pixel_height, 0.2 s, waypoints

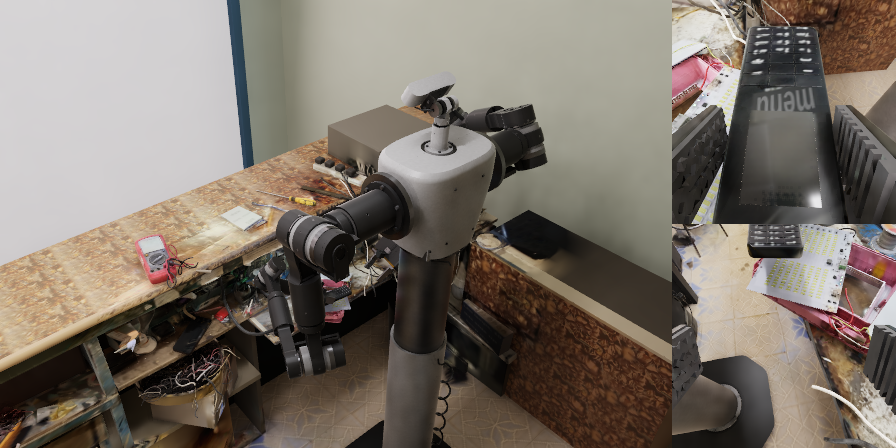R 136 1326 1636, -68 64 -36, -48 -1 88, 76. L -31 1347 1532, 70 57 43, 53 -1 -85, 48. Camera 1458, 0 56 83, 100 0 0

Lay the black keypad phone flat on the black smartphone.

R380270131500501500504 L311304107501494501457
